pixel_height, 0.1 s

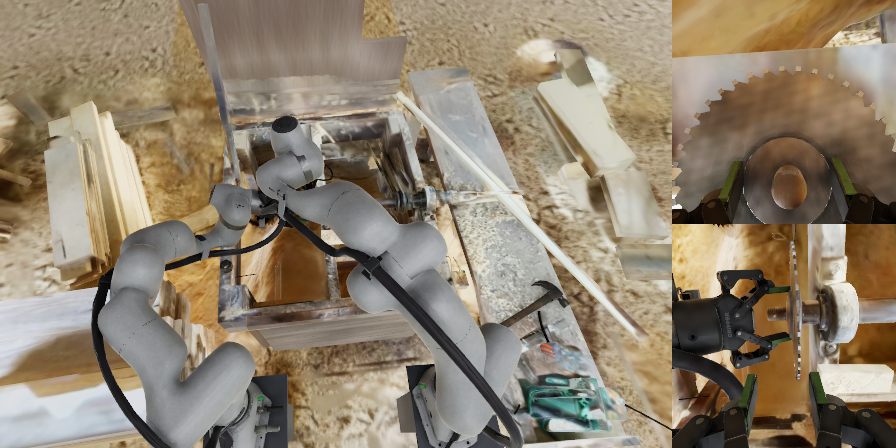R -137 1057 705, 0 100 4, 99 0 10, 50. L -132 1226 733, 86 51 8, -10 0 100, 77. Camera 1230, -1 87 49, 100 1 0

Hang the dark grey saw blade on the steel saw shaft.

R298194173500500500501 L304212005500500499461
